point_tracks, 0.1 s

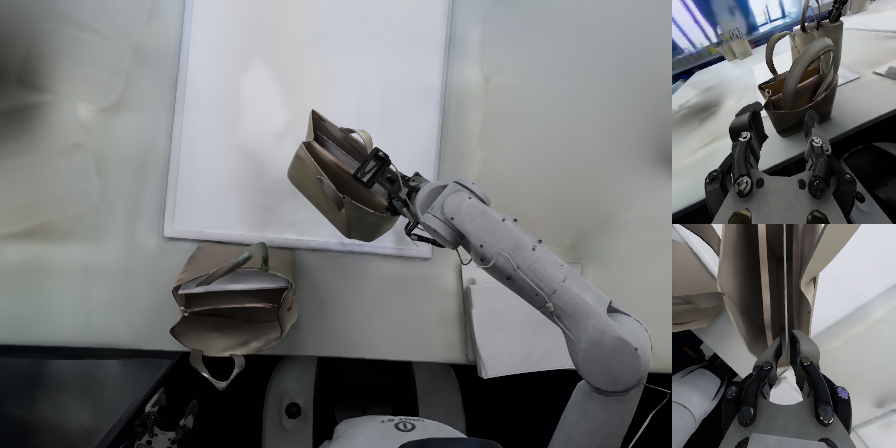R 108 -69 1319, -37 -22 90, 63 -78 7, 9. L -299 332 1282, 37 -92 16, 88 40 25, 52. Camera 1598, 4 -6 -100
0: (420.9, 199.9, 1.211)
1: (386.7, 194.3, 1.318)
2: (396.1, 182.6, 1.320)
10: (151.7, 461.0, 1.263)
11: (195.6, 405.7, 1.291)
12: (159.7, 392.9, 1.273)

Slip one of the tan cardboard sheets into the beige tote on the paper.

0: (420.1, 200.5, 1.211)
1: (384.8, 196.2, 1.318)
2: (396.3, 181.8, 1.321)
10: (151.8, 461.1, 1.263)
11: (195.6, 405.8, 1.291)
12: (159.8, 393.1, 1.273)
